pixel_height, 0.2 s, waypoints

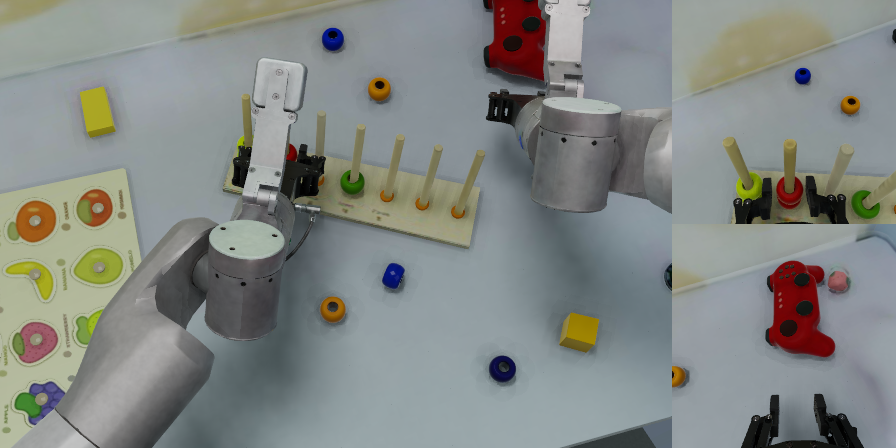R 202 767 488, 6 74 67, 100 0 -8, 33. L -57 789 434, 7 61 79, 99 5 -12, 33. Camera 842, 0 91 41, 100 0 0

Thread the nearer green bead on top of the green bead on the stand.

R523100075500500500499 L271171066501494499508
